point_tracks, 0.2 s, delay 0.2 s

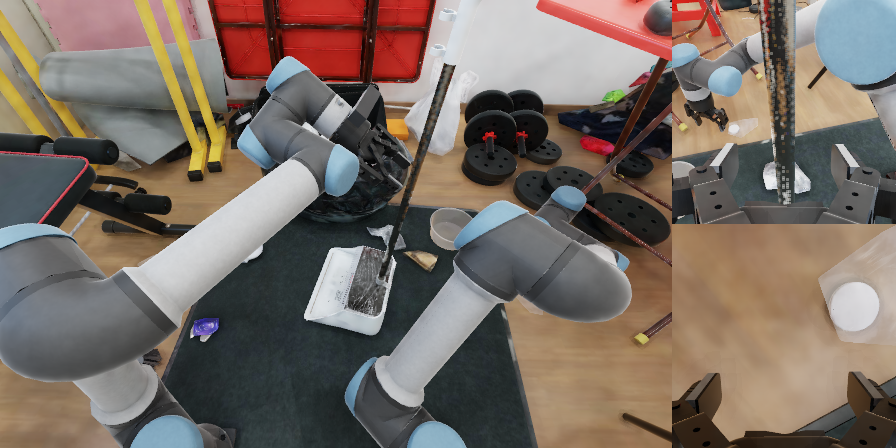R 613 115 1084, 0 64 77, -61 61 -51, 85. L 129 -102 666, 78 58 24, -35 72 -60, 64. Camera 953, 1 -64 -77
0: (539.1, 236.7, 0.992)
1: (526.7, 248.7, 1.110)
2: (516.4, 269.7, 1.057)
10: (354.1, 135.5, 0.638)
11: (394.3, 187.1, 0.641)
12: (404.1, 161.0, 0.692)

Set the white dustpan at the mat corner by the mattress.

0: (539.1, 236.6, 0.992)
1: (526.8, 248.7, 1.110)
2: (516.4, 269.6, 1.057)
10: (366.3, 137.4, 0.634)
11: (407.8, 185.7, 0.644)
12: (414.4, 166.5, 0.681)
